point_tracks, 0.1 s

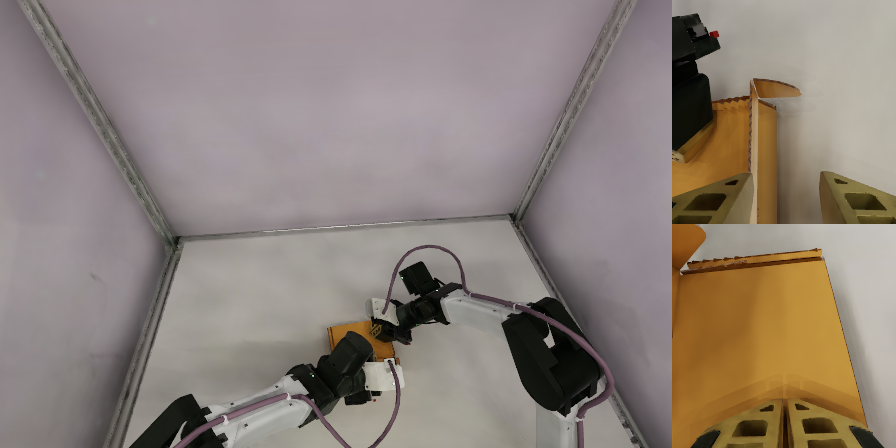R 95 272 876, -71 51 49, -6 -73 68, 0. L 87 331 786, 57 21 80, 14 93 -34, 30. Camera 884, -3 -68 -73
0: (413.2, 314.4, 0.818)
1: (374.4, 336.5, 0.869)
2: (373.4, 328.9, 0.883)
10: (345.5, 379.5, 0.690)
11: (376.9, 383.8, 0.777)
12: (372.8, 359.9, 0.794)

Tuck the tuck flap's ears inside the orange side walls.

0: (412.9, 314.8, 0.820)
1: (374.5, 337.6, 0.870)
2: (373.5, 330.2, 0.884)
10: (342.0, 381.0, 0.703)
11: (370.5, 392.3, 0.786)
12: (366.4, 368.4, 0.810)
